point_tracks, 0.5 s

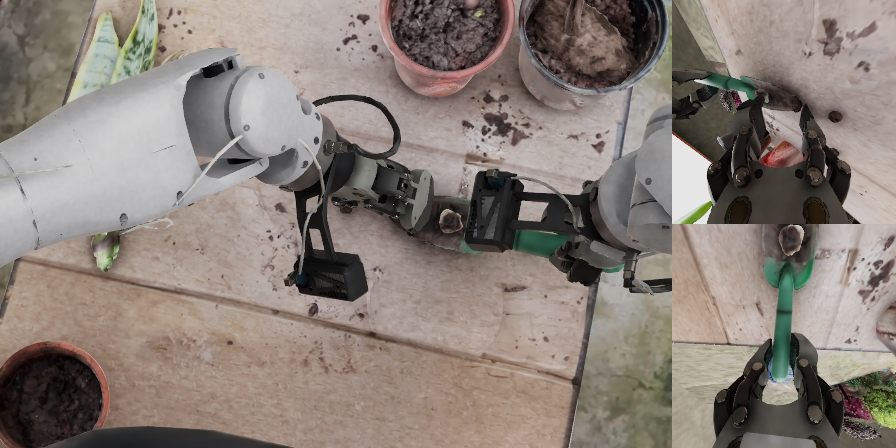R 220 21 980, -18 22 96, 21 -94 26, 23. L 65 -19 1017, 62 30 72, -74 -5 67, 45. Camera 1024, 0 -20 -98
0: (617.3, 217.6, 0.865)
1: (559.1, 267.0, 0.974)
2: (565.8, 224.8, 0.985)
10: (325.4, 163.5, 0.931)
11: (376.0, 203.5, 1.039)
12: (426.4, 206.1, 0.996)

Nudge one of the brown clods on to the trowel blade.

0: (615.8, 217.6, 0.865)
1: (559.5, 255.6, 0.978)
2: (562.6, 236.0, 0.983)
10: (348.5, 167.7, 0.925)
11: (396.7, 207.1, 1.033)
12: (448.7, 209.7, 0.990)
